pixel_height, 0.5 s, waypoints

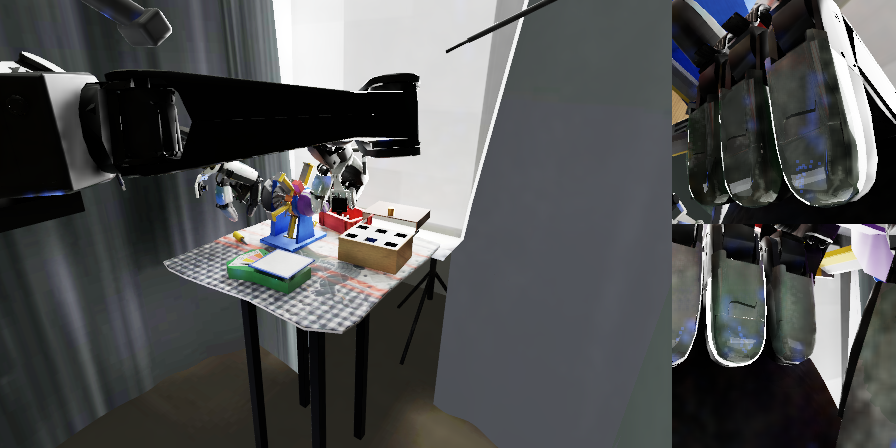R -35 306 885, -76 50 42, -59 -23 -78, 22, tips 52 97 65, 58 52 72, 21 78 1, 33 77 -15, 45 76 -30. L -245 346 952, 37 85 -37, 69 0 72, 30, tips 28 -108 69, 31 -56 76, 12 -85 1, 27 -83 -11, 43 -81 -24. Camera 416, 0 37 93, 100 0 0

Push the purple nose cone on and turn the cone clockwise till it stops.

R321207111455502536478t500500500i500500500r500500500 L242214070500501500499t500500500i500499500l500500500
